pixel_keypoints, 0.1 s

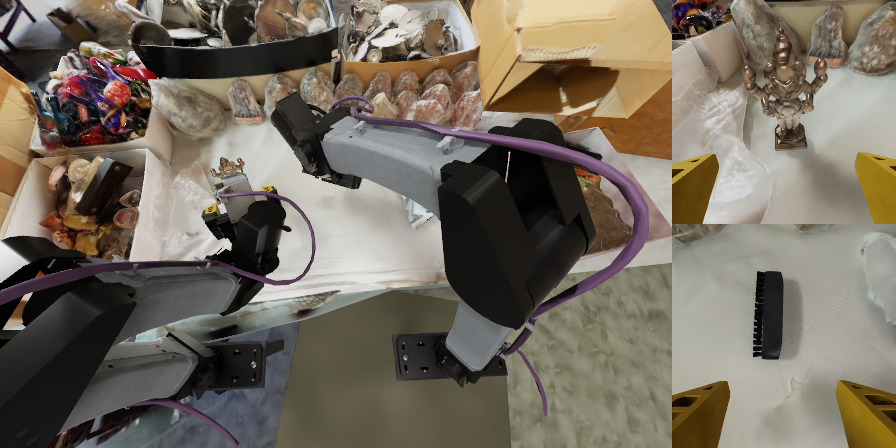R 3 -126 583, 16 -13 98, 95 29 -12, 71. L -203 -52 552, -43 -65 62, 90 -37 24, 93. Camera 568, 2 -38 -93

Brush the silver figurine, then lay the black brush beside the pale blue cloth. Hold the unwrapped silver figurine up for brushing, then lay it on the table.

R483406508480404504514420504 L421522509430447494379478498
